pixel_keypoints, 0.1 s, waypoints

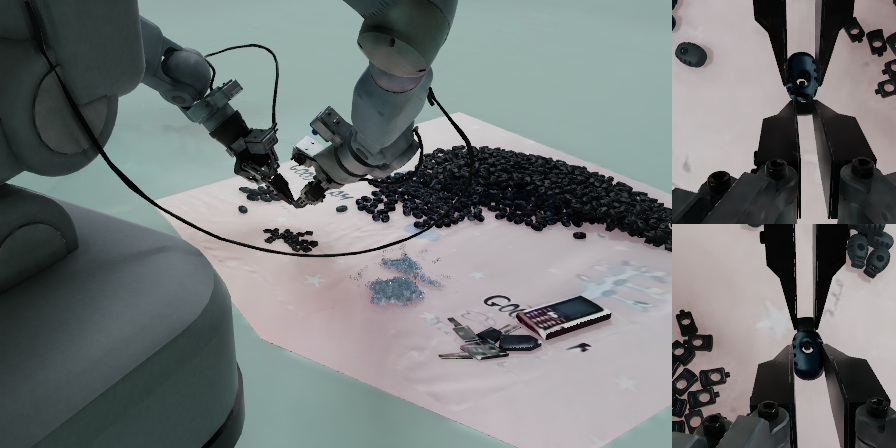R -67 -40 1485, -47 36 80, 52 -63 58, 14. L -88 -47 1495, 64 74 21, -53 62 -58, 8. Camera 711, -1 -88 -47

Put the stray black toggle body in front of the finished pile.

R494431499462474503468464497 L413391499451468501458459498
